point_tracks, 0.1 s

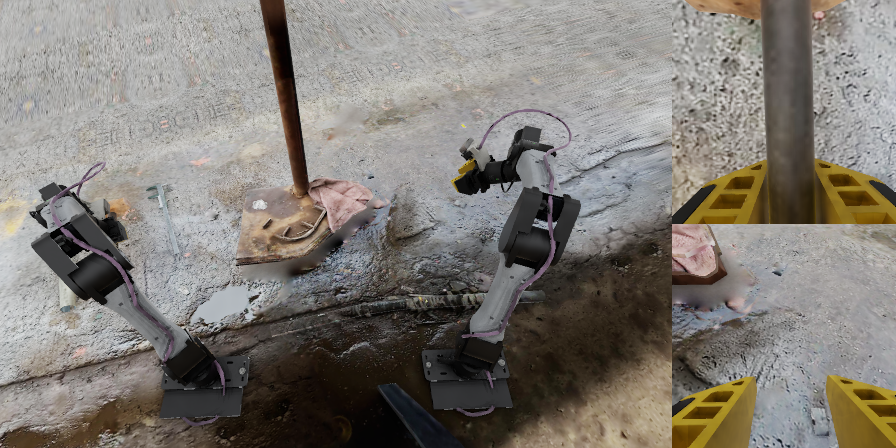R 342 -132 1001, -63 0 78, 58 -67 46, 46. L -613 45 1000, -5 29 95, 91 -38 17, 23. Camera 916, -1 -56 -83
0: (501.4, 172.1, 0.907)
1: (453.9, 184.1, 0.986)
2: (463.8, 169.6, 1.016)
10: (89.8, 228.0, 0.886)
11: (123.4, 237.3, 1.004)
12: (107.8, 243.2, 0.997)

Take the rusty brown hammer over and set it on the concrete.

0: (501.4, 188.3, 0.941)
1: (456.0, 203.5, 1.014)
2: (465.2, 192.5, 1.053)
10: (85.2, 224.7, 0.888)
11: (113.7, 234.1, 1.005)
12: (106.3, 236.7, 1.001)
